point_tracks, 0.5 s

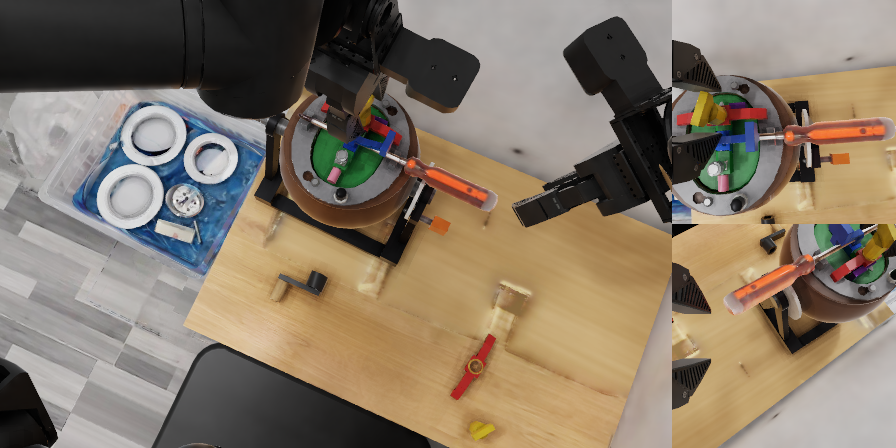R 232 -25 670, -25 18 95, 84 -46 30, 43. L 31 -134 681, 12 10 99, -50 86 -3, 40. Camera 884, 0 -23 -97
0: (612.5, 175.0, 0.555)
1: (518.8, 215.0, 0.660)
2: (559.3, 190.4, 0.679)
10: (353.2, 71.4, 0.562)
11: (349.4, 130.3, 0.680)
12: (375.2, 86.1, 0.681)

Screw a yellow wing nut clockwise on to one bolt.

0: (612.2, 175.0, 0.555)
1: (518.4, 215.2, 0.660)
2: (559.2, 190.4, 0.679)
10: (353.6, 69.5, 0.560)
11: (361.9, 131.7, 0.676)
12: (363.2, 80.3, 0.681)
